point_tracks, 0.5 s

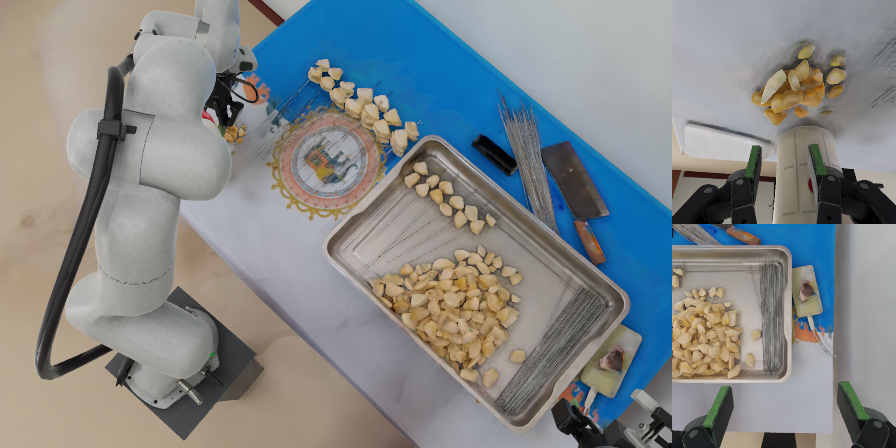R 404 312 935, 30 -10 95, 76 63 -18, 90. L -290 -224 1409, -18 68 71, 92 38 -12, 46. Camera 1363, 0 -26 -97
0: (605.5, 461.0, 0.822)
1: (567.0, 400.4, 0.945)
2: (626.2, 449.2, 0.926)
10: (214.3, 85.2, 1.324)
11: (224.8, 133.3, 1.405)
12: (199.7, 123.3, 1.413)

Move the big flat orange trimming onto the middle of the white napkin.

10: (211.5, 92.0, 1.338)
11: (221.3, 139.3, 1.420)
12: (196.3, 128.7, 1.427)
